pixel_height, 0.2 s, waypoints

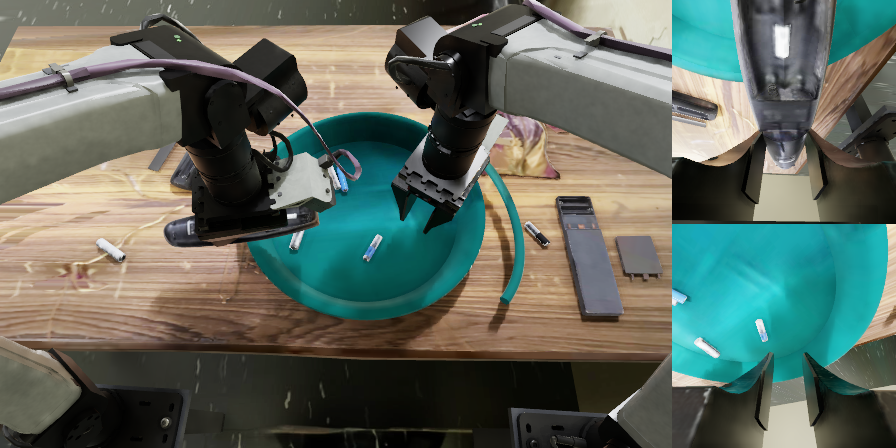R 98 504 254, 0 100 0, 81 1 -58, 30. L -157 487 237, -1 100 -1, 14 0 -99, 40. Camera 599, -2 90 44, 100 2 0

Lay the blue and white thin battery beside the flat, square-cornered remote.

R397218099499496500501 L197232110501505499460
